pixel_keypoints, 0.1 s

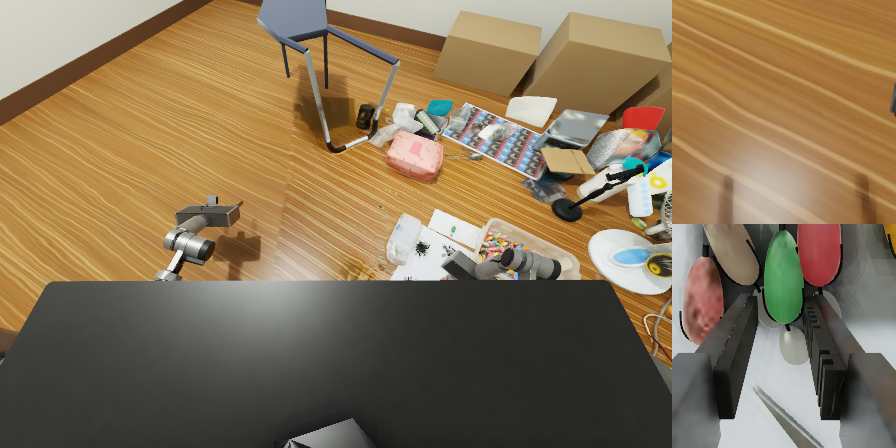R 410 219 810, 0 45 89, 70 64 -32, 18. L -401 -77 844, -1 -38 92, 100 1 2, 92. Base. Camera 833, 1 -46 -89

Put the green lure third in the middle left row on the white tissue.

R632580500611588498618596502 L376485500407469500377469500 B500500500
